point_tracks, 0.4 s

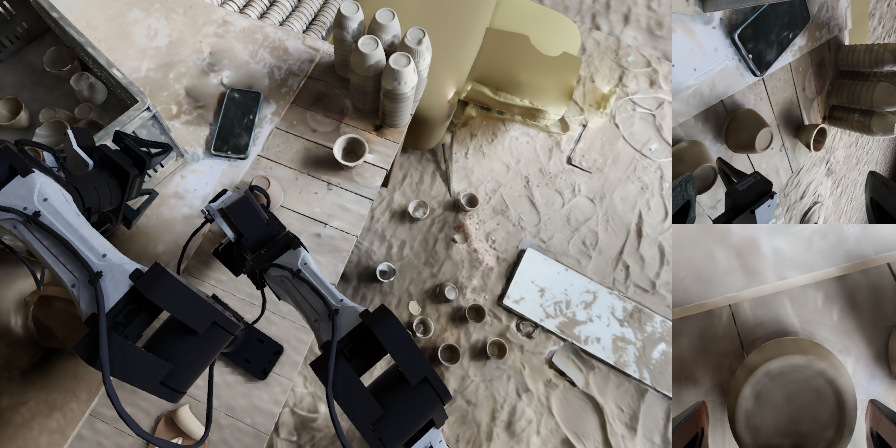R -180 23 808, -44 -10 89, 67 -70 26, 79. L -278 -80 650, 41 -35 84, 47 -71 -52, 88. Camera 785, 0 -33 -94
0: (259.3, 245.0, 0.701)
1: (222.5, 254.3, 0.795)
2: (260.0, 218.0, 0.821)
10: (84.3, 195.3, 0.549)
11: (164.3, 143.9, 0.622)
12: (147.1, 198.2, 0.678)

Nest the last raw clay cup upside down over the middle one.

0: (302.1, 248.7, 0.606)
1: (252.4, 243.6, 0.700)
2: (299.1, 207.8, 0.719)
10: (182.2, 158.4, 0.584)
11: (258.3, 140.4, 0.672)
12: (209.1, 167.6, 0.716)
